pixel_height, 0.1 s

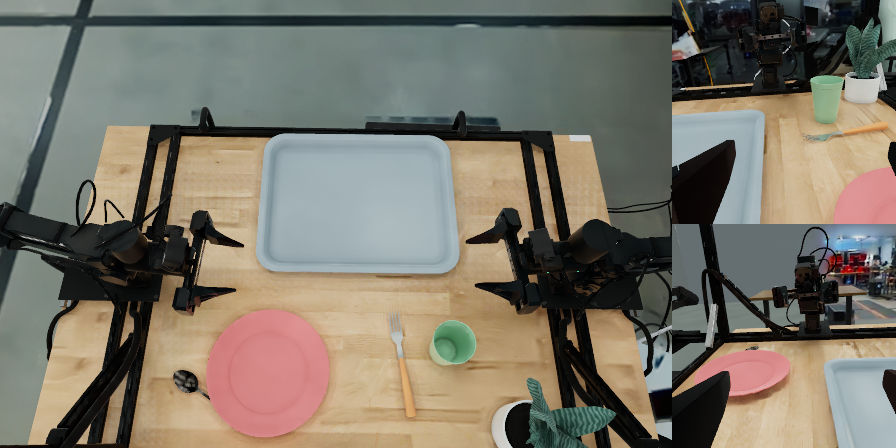R 255 831 290, -100 -1 -7, -7 5 100, 80. L -183 856 290, 99 6 -10, -10 5 -99, 80. Camera 1043, 0 92 40, 100 0 0

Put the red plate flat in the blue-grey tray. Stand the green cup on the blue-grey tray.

R476266209500500495460 L234267186504504502500
